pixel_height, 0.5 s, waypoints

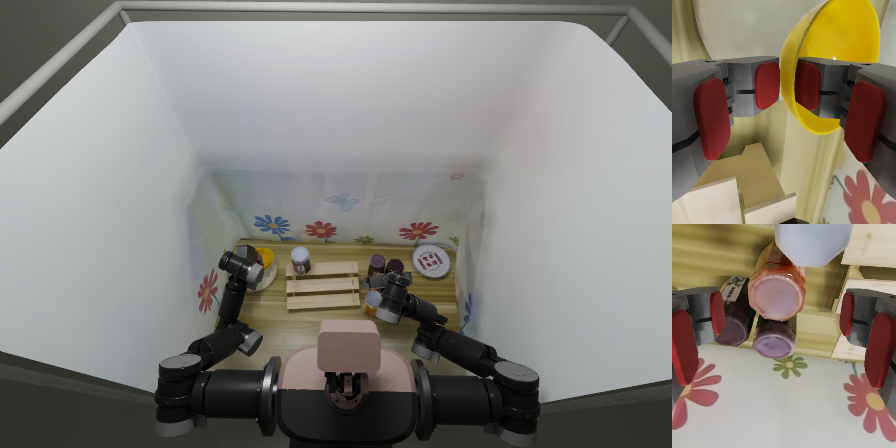R 172 1145 516, 1 92 40, -100 4 -7, 106. L -332 1212 604, 0 92 39, -2 -39 92, 15. Camera 1314, 0 82 57, 100 0 0

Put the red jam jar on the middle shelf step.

R380282153498523506501 L253275057516480502499
